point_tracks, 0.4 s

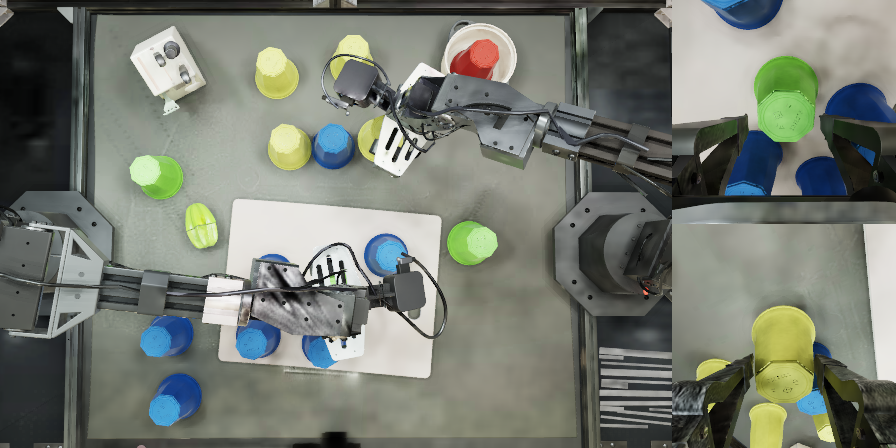R 82 -138 761, -22 -4 98, -43 90 -6, 51. L -7 104 752, -2 5 100, 19 98 -4, 54. Camera 850, 1 -5 -100
0: (419.4, 120.9, 0.644)
1: (399.2, 113.0, 0.763)
2: (379.7, 154.6, 0.759)
10: (331.6, 301.6, 0.633)
11: (335.7, 317.4, 0.751)
12: (326.4, 268.7, 0.754)

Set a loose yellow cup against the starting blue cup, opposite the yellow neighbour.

0: (416.4, 131.2, 0.674)
1: (397.0, 126.2, 0.793)
2: (382.4, 157.8, 0.790)
10: (329.6, 301.0, 0.651)
11: (333.8, 316.5, 0.769)
12: (325.0, 269.0, 0.772)
